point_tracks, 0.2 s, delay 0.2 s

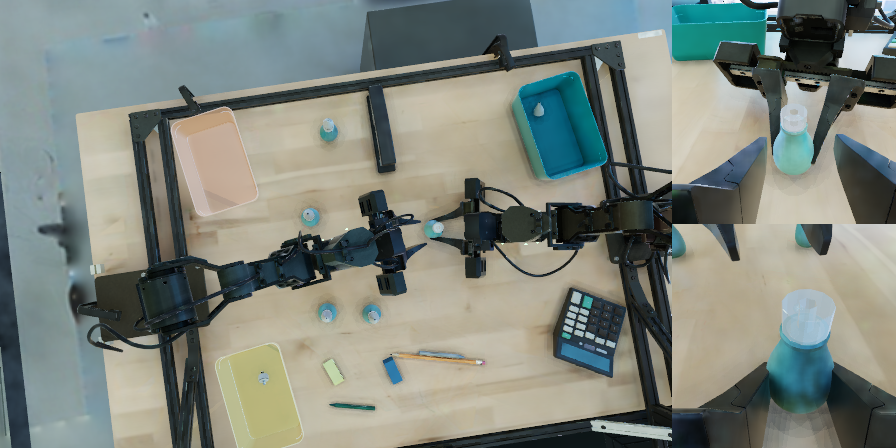R 199 10 984, -88 2 47, 1 -100 6, 28. L 148 21 926, 90 -19 40, 22 97 -4, 37. Camera 1009, 0 -6 -100
0: (500.4, 228.2, 0.928)
1: (437.3, 241.4, 0.983)
2: (437.2, 216.9, 0.985)
10: (358.8, 248.9, 0.878)
11: (419.3, 250.3, 0.925)
12: (412.2, 220.3, 0.927)

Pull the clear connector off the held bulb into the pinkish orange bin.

0: (500.4, 228.2, 0.928)
1: (437.2, 238.1, 0.983)
2: (437.2, 220.3, 0.985)
10: (380.3, 243.7, 0.888)
11: (439.2, 243.0, 0.934)
12: (431.7, 214.8, 0.936)
